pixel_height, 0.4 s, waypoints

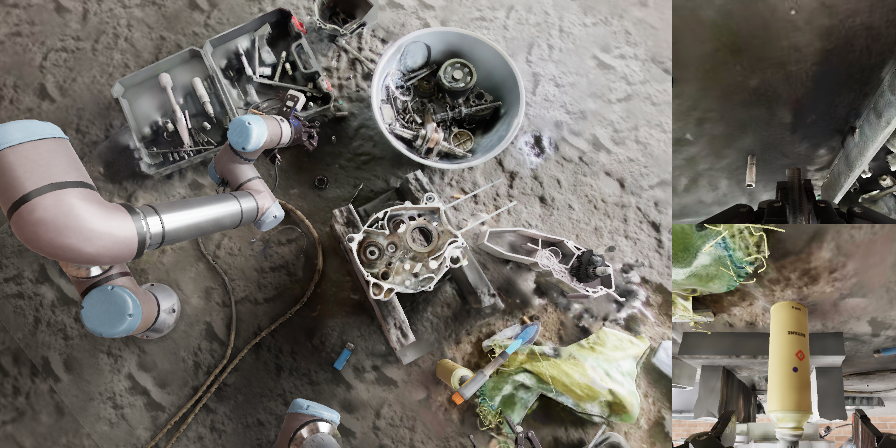R 339 933 -265, -38 42 82, -91 0 -42, 87. L -68 1008 486, 43 80 42, -61 -9 79, 13. Camera 1097, 0 98 21, 100 0 0

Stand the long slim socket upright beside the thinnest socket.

R487425163500500500501 L322150033522489459487
